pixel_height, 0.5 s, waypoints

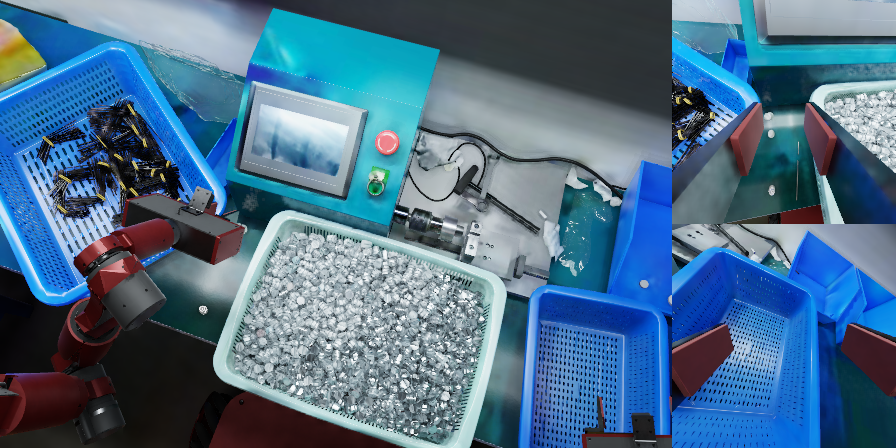R 449 928 78, 27 61 74, 93 -37 -3, 92. L -188 902 381, 34 78 52, 90 -11 -41, 34. Camera 1096, 0 93 37, 100 0 0

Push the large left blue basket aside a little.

R636408169500500500500 L236229125493526519499
